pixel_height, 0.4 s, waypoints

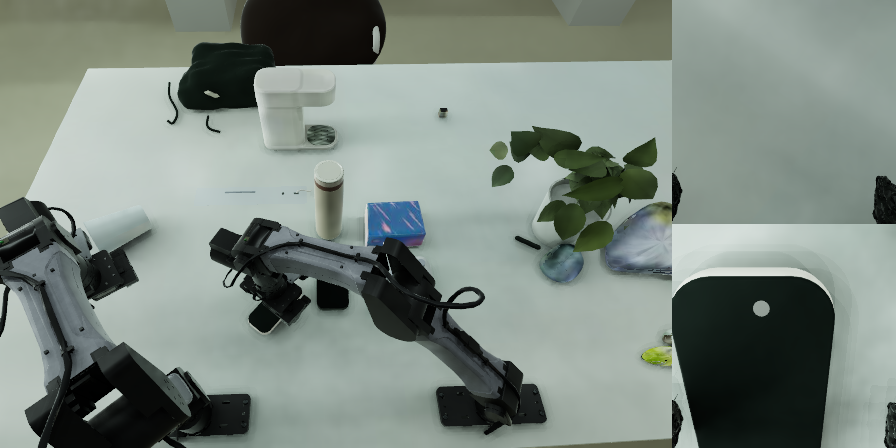R -108 802 321, 4 100 -2, 78 -5 -62, 94. L -409 666 287, -17 97 18, 81 3 58, 93. Camera 826, 1 83 55, 100 -2 0

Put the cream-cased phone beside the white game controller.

R274306005502497505501 L102293160500500499501
